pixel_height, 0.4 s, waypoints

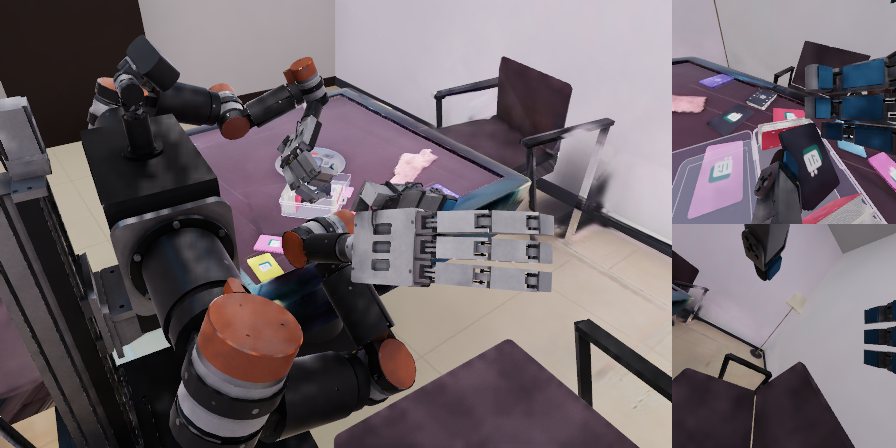R 196 418 600, 82 36 46, -48 -2 88, 140, tips -102 -34 150, -163 -199 128, -134 -218 126, -105 -236 123. L -40 695 1171, 72 69 -11, 12 -27 -95, 24, tips -99 65 136, -109 130 141, -59 107 117, -31 118 106. Camera 768, 0 57 82, 100 0 0

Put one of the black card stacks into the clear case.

Ri500500500m500500500r499499499 L321188070500500500539t499494503i498503501m476542523r479540528
